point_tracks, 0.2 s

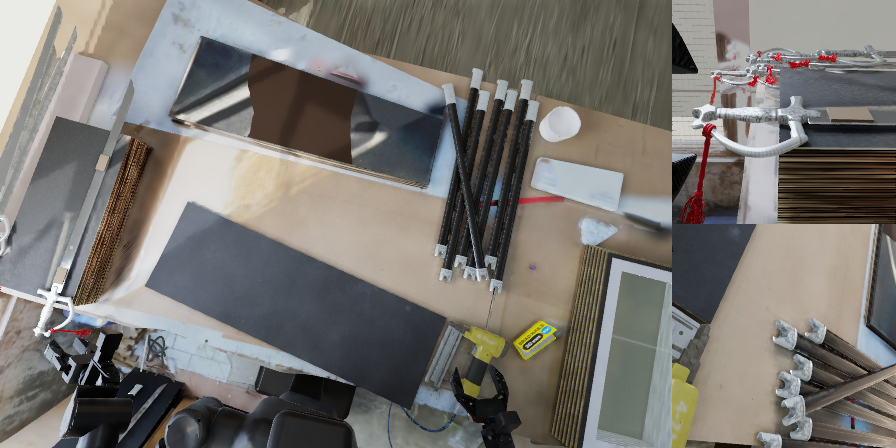R 418 429 1017, -6 -72 69, 100 -6 3, 103. L -788 345 950, -82 -31 49, 43 23 87, 55. Camera 1190, 0 -12 -99
0: (485.4, 404.8, 0.934)
1: (451.2, 363.6, 1.015)
2: (490.2, 360.8, 1.019)
10: (82.7, 364.5, 0.892)
11: (78.9, 341.9, 0.983)
12: (49.1, 344.2, 0.918)

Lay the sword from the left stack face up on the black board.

0: (484.6, 404.5, 0.935)
1: (450.5, 363.4, 1.015)
2: (489.4, 360.5, 1.019)
10: (82.8, 364.4, 0.892)
11: (79.0, 341.8, 0.983)
12: (49.1, 344.1, 0.918)
